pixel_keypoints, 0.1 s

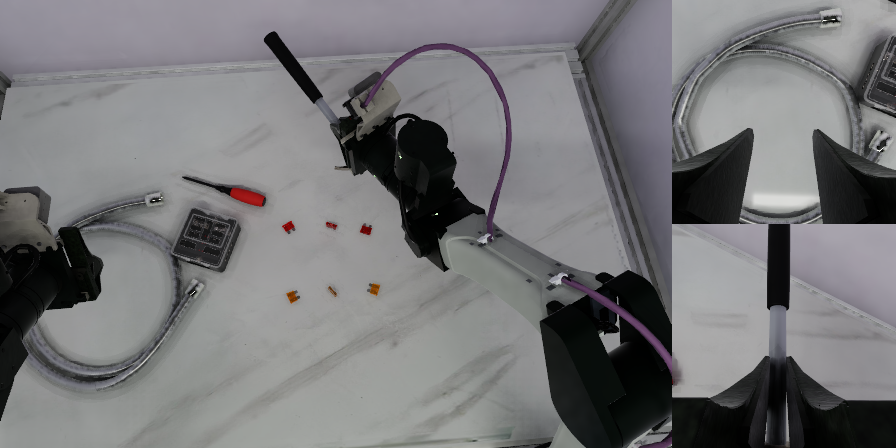R 5 -152 710, -60 -69 40, 79 -59 17, 14. L -362 55 650, -7 -47 88, 100 -8 4, 49. Camera 763, 1 -35 -94

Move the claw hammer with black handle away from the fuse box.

R579427482520352477531341472 L201641500270555500216561500
